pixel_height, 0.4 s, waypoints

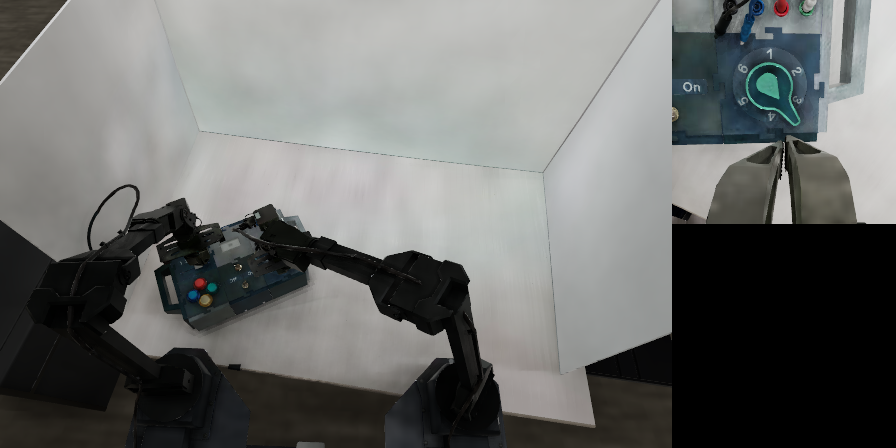R -113 852 383, -1 99 17, 90 -6 43, 0. L -332 886 412, 0 100 -1, -90 0 -43, 0. Camera 995, 0 86 51, 100 -1 0

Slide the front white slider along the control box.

R286262154502500503500 L184268111501499500500
